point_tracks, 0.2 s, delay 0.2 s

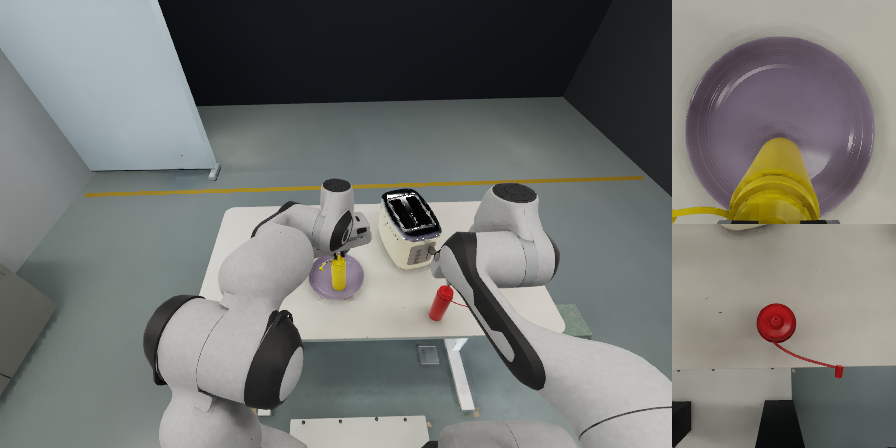R 320 133 751, 5 67 74, 100 -4 -4, 78. L 8 96 978, 2 68 73, 95 -25 20, 16. Camera 961, -2 -68 -74
0: (485.6, 249.2, 0.662)
1: (449.6, 280.5, 0.752)
2: (491.3, 279.3, 0.749)
10: (338.0, 229.1, 0.890)
11: (344.1, 253.4, 0.981)
12: (333.2, 256.5, 0.974)

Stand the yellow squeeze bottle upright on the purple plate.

0: (485.6, 249.2, 0.662)
1: (449.7, 280.6, 0.752)
2: (491.2, 279.3, 0.749)
10: (338.3, 229.3, 0.888)
11: (342.0, 254.2, 0.978)
12: (335.9, 255.9, 0.974)
